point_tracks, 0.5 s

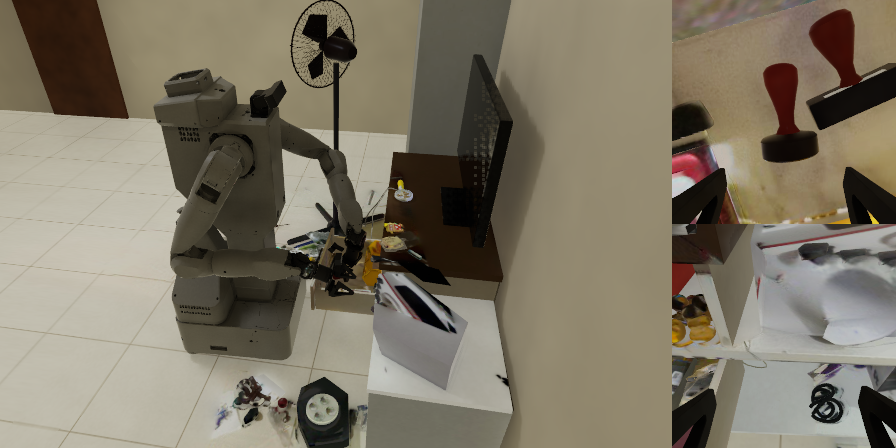R 59 223 1630, 93 36 9, -13 55 -83, 89. L 51 205 1944, -17 75 64, 46 -52 72, 70. Camera 1641, 0 -83 -56
0: (321.7, 273.2, 1.619)
1: (353.3, 274.8, 1.675)
2: (350.5, 294.4, 1.585)
10: (352.7, 251.2, 1.867)
11: (351.8, 264.5, 1.976)
12: (342.9, 276.6, 1.911)

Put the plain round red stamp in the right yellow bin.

10: (352.9, 254.5, 1.882)
11: (351.8, 267.5, 1.992)
12: (343.5, 280.0, 1.925)
